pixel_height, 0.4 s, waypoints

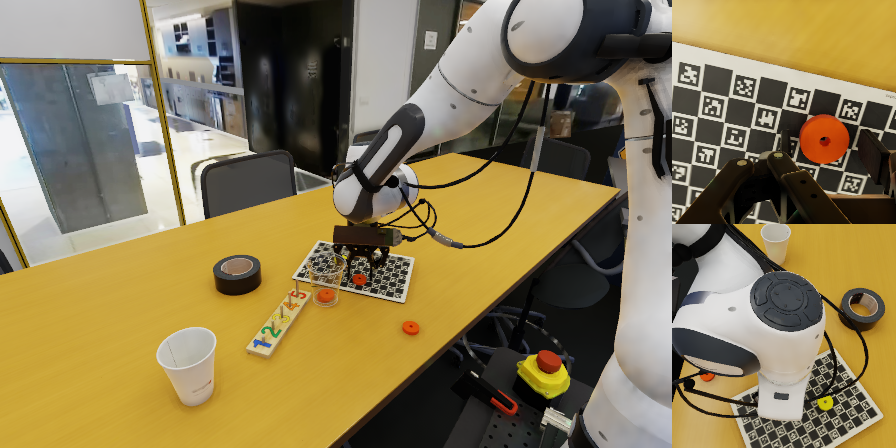R 74 501 739, 1 100 0, -99 1 11, 54. Camera 527, 1 43 90, 100 -2 0

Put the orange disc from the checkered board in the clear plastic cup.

R360273035500499501467
